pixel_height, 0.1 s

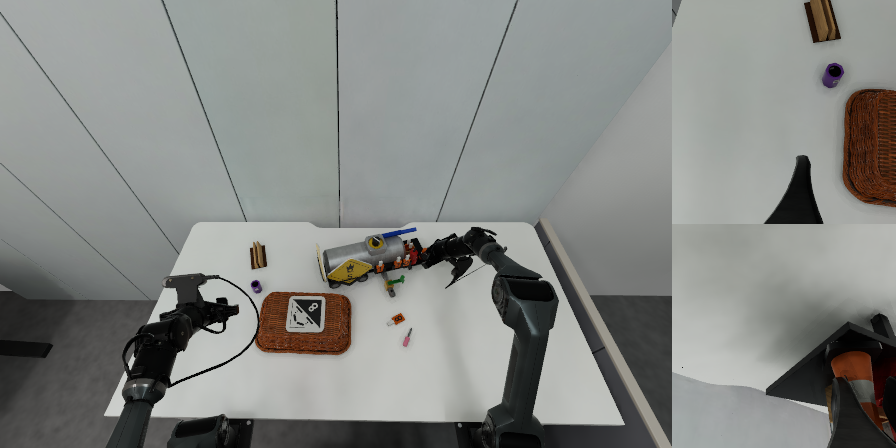R 287 871 576, -38 84 38, -72 -1 -70, 22. L -316 699 320, -6 79 60, 99 0 11, 60. Camera 955, -1 77 63, 100 2 0

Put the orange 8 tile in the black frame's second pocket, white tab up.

R430252103503500501499 L211306255500500500501
